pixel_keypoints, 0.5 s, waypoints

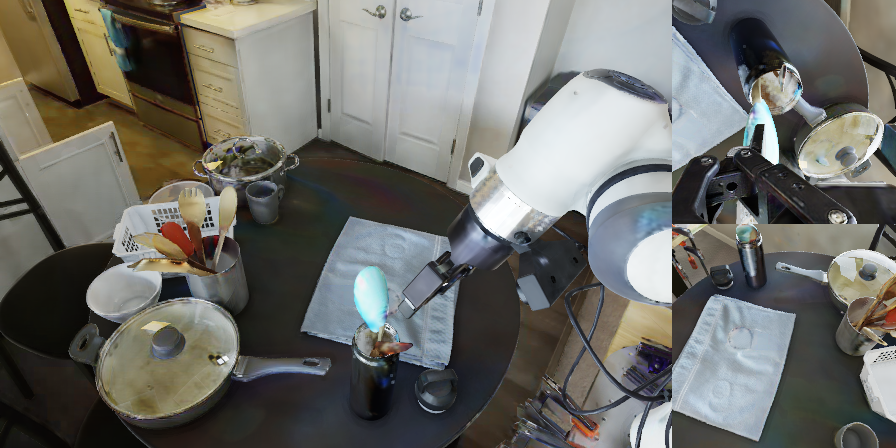R 117 105 601, -40 67 62, -67 24 -70, 84. Camera 832, -1 -76 -65

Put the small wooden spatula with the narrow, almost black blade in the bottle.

R644528496614591501569633502
